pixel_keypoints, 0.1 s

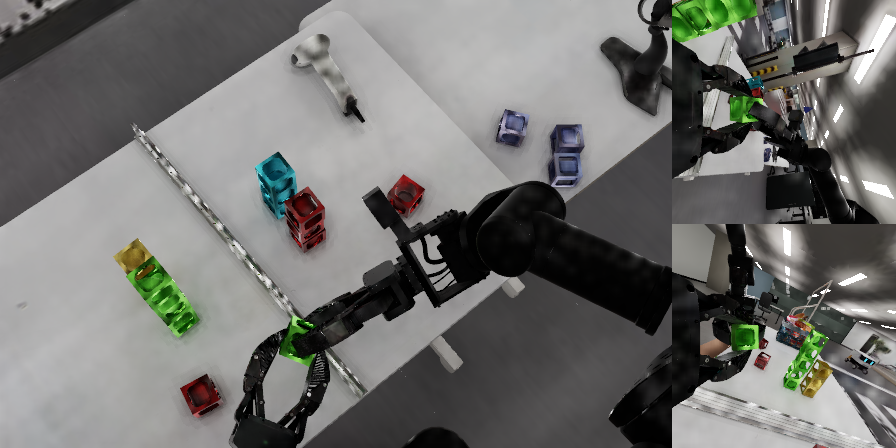R -46 158 1016, -86 51 6, -4 -17 98, 45. L -50 165 1016, 33 -87 37, 91 40 10, 44. Camera 1167, 0 -36 -93

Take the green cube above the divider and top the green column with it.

R545605498470687484471654512 L432803499471681497457673501
